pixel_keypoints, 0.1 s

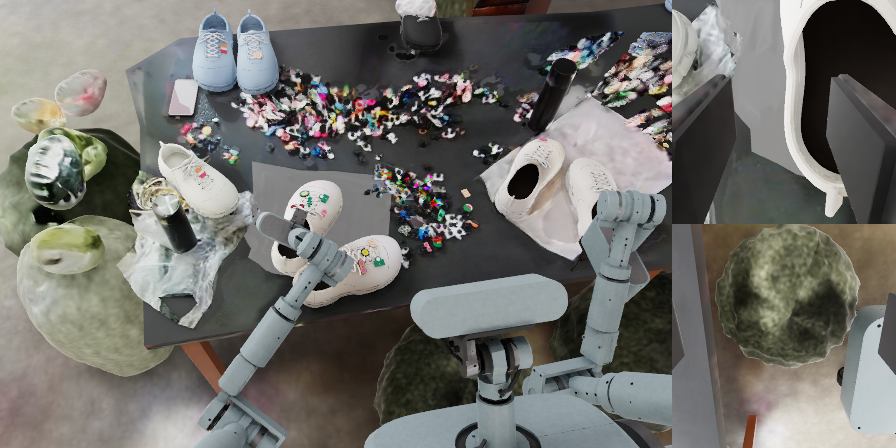R 539 135 1189, 3 52 85, 18 84 -52, 88. L -116 15 1273, -22 -7 97, 88 42 23, 40. Camera 1244, 0 -50 -86

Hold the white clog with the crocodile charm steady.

R772555500740561500761628500 L455520511458520509438505511
